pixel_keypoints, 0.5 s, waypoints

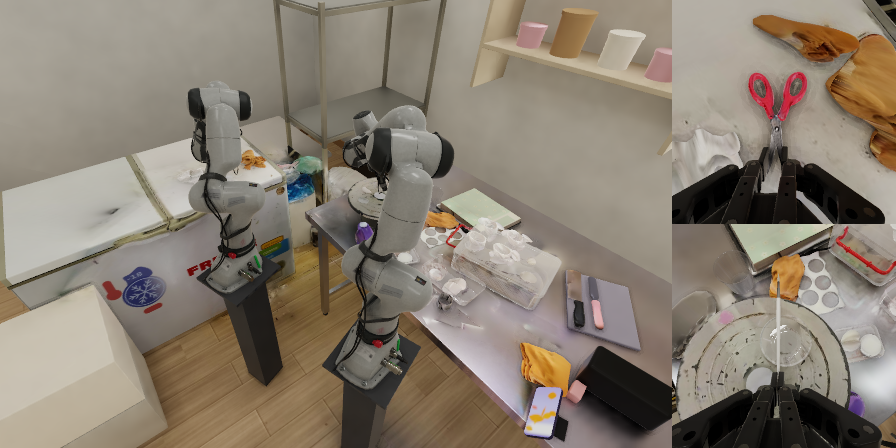R 205 -152 1508, 33 69 65, 5 68 -74, 4. L -622 -303 1880, -8 47 88, 98 -12 15, 20. Camera 1066, 0 -75 -66

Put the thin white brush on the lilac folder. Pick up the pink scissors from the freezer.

R541404483548438480548440486 L377384485385408485381408486
